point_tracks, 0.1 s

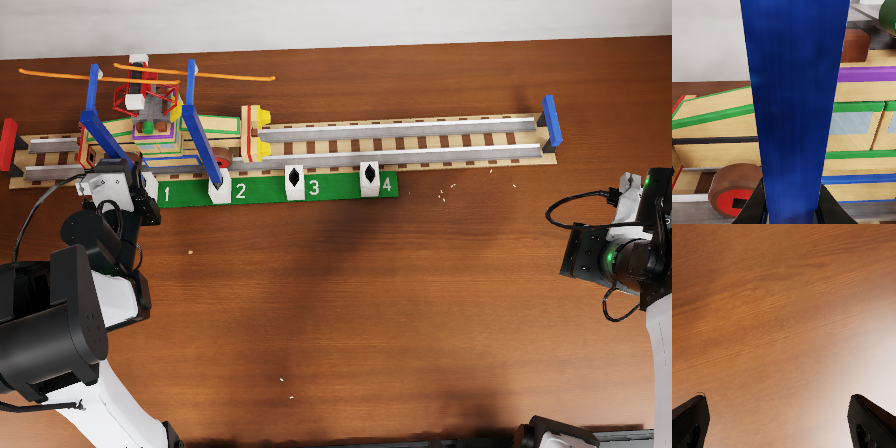R 348 46 744, 12 1 99, 96 27 -11, 68. L -331 -87 902, -4 -85 53, 100 -4 1, 16. Camera 899, 0 -37 -93
0: (633.9, 264.0, 0.625)
1: (563.4, 249.4, 0.749)
2: (630.4, 267.4, 0.739)
10: (118.7, 233.6, 0.838)
11: (142.6, 169.7, 0.902)
12: (120.0, 170.7, 0.902)

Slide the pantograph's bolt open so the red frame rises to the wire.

0: (633.8, 264.0, 0.625)
1: (563.3, 249.4, 0.749)
2: (630.3, 267.4, 0.739)
10: (113.4, 226.9, 0.820)
11: (131.3, 159.0, 0.876)
12: (118.5, 159.3, 0.875)
